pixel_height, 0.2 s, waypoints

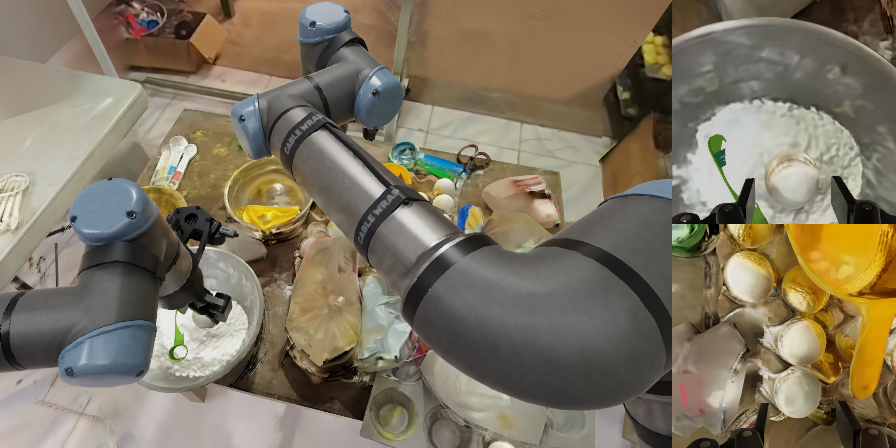R -14 647 567, 0 100 -1, -9 -1 -100, 49. L -216 656 275, 2 100 7, 95 0 -30, 56. Camera 741, 0 83 56, 100 0 0

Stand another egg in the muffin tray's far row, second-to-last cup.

R328173090500498500499 L201312084499500500499
